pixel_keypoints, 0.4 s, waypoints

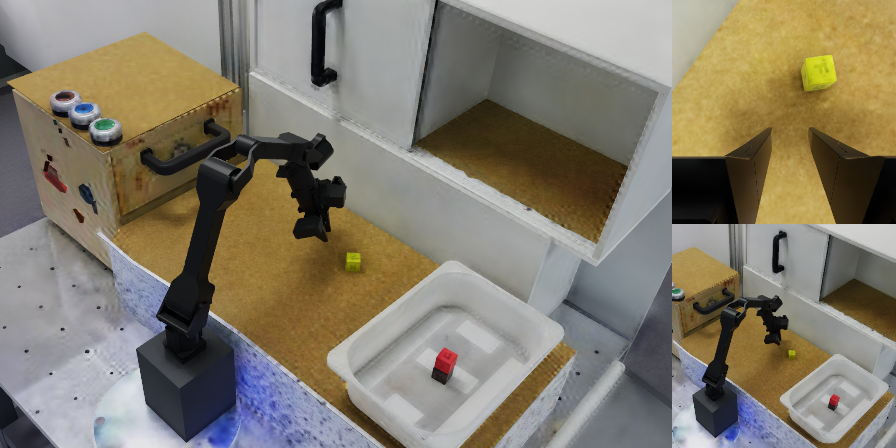R -25 20 1712, 35 77 53, -18 61 -77, 33. Camera 1184, 6 -76 -65

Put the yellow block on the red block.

R490477476514518485512552472
